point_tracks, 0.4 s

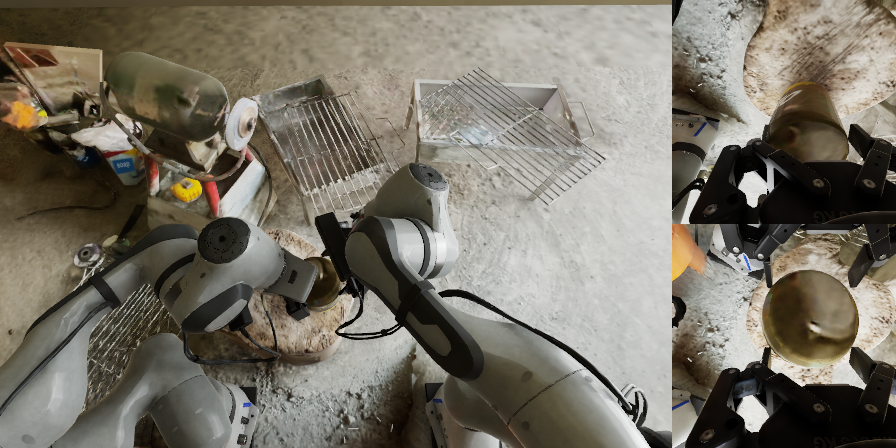R -6 108 864, -44 53 72, -39 -84 38, 88. L -82 134 846, 19 33 92, -40 -83 38, 88. Camera 1158, 1 -50 -87
0: (360.2, 246.8, 0.777)
1: (343.3, 296.9, 0.844)
2: (323.7, 252.6, 0.885)
10: (278.5, 275.6, 0.735)
11: (288.1, 265.5, 0.866)
12: (306.6, 311.2, 0.825)

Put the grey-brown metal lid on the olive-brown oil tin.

0: (366.0, 245.2, 0.783)
1: (348.4, 295.2, 0.849)
2: (328.5, 251.3, 0.890)
10: (271.3, 277.0, 0.724)
11: (282.6, 266.1, 0.855)
12: (301.1, 312.5, 0.814)
